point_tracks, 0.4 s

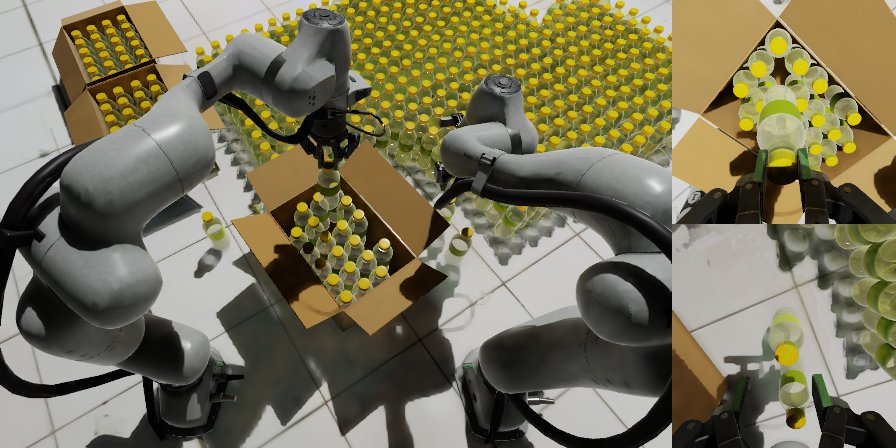R 309 -105 1086, -2 47 88, 98 -16 11, 59. L -17 -139 939, 0 55 84, 99 13 -9, 30. Camera 1144, -1 -48 -88
0: (467.8, 155.7, 0.980)
1: (439.5, 186.0, 1.082)
2: (468.3, 181.4, 1.090)
10: (327.5, 122.7, 0.838)
11: (339.5, 163.9, 0.936)
12: (317.8, 161.2, 0.941)

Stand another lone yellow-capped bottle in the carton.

0: (467.8, 157.1, 0.986)
1: (440.8, 187.6, 1.089)
2: (469.6, 182.6, 1.095)
10: (327.2, 123.2, 0.837)
11: (332.5, 163.1, 0.937)
12: (323.6, 162.0, 0.939)
